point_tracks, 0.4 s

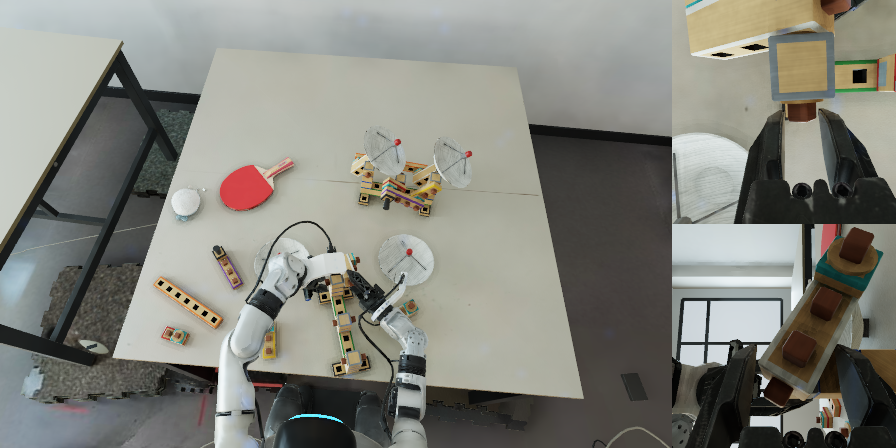R 35 134 974, -68 -65 35, -1 48 88, 51. L -30 151 971, 46 34 82, 21 86 -47, 23. Camera 1050, 1 -47 -88
0: (384.1, 311.8, 0.932)
1: (350.5, 271.9, 0.943)
2: (349.2, 282.1, 1.005)
10: (298.1, 273.1, 0.873)
11: (325.7, 292.2, 0.961)
12: (322.5, 276.4, 0.981)

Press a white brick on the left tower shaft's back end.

0: (387.2, 311.5, 0.933)
1: (354.2, 270.9, 0.944)
2: (352.6, 281.3, 1.007)
10: (296.0, 271.9, 0.864)
11: (324.3, 291.4, 0.951)
12: (321.0, 275.0, 0.972)
